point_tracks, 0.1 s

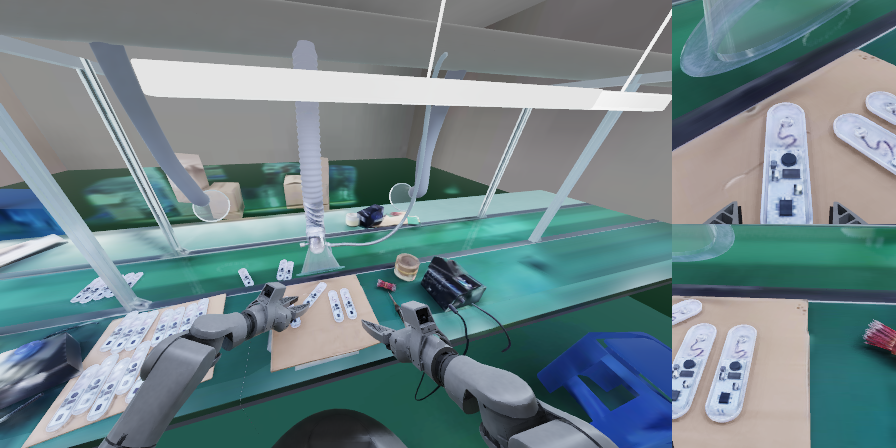R 145 288 578, -26 10 96, 95 -14 27, 119. L -127 287 684, 40 16 90, 87 25 -43, 46. Base. Camera 640, 1 -87 -49
0: (407.3, 336.1, 0.462)
1: (362.4, 324.2, 0.559)
2: (402.4, 311.7, 0.596)
10: (278.8, 311.5, 0.575)
11: (308.4, 306.9, 0.669)
12: (294.2, 299.1, 0.698)
base: (0.000, 0.000, 0.000)

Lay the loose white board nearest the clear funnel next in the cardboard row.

0: (407.4, 336.0, 0.462)
1: (362.3, 324.1, 0.559)
2: (402.6, 311.5, 0.597)
10: (282.5, 309.1, 0.585)
11: (311.4, 305.0, 0.678)
12: (297.3, 297.2, 0.707)
